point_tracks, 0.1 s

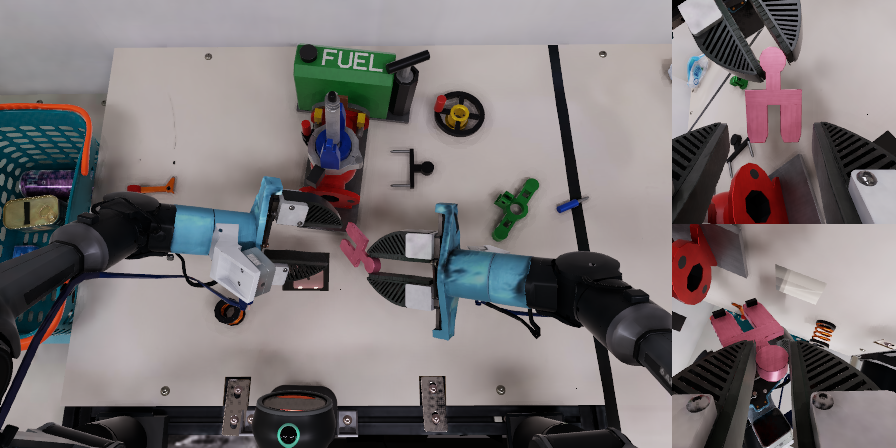R 56 54 621, -83 -6 56, 0 99 10, 21. L -15 23 633, 91 10 40, -31 81 50, 57. Camera 709, -1 -28 -96
0: (467.0, 275.9, 0.554)
1: (378.3, 249.7, 0.619)
2: (377.9, 279.9, 0.623)
10: (236.6, 232.7, 0.585)
11: (316.7, 262.8, 0.653)
12: (333.8, 217.8, 0.614)

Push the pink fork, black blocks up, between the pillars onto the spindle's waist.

0: (467.0, 275.9, 0.554)
1: (378.2, 257.5, 0.620)
2: (378.0, 272.3, 0.622)
10: (229.1, 233.8, 0.579)
11: (310.4, 265.7, 0.646)
12: (328.1, 219.7, 0.607)
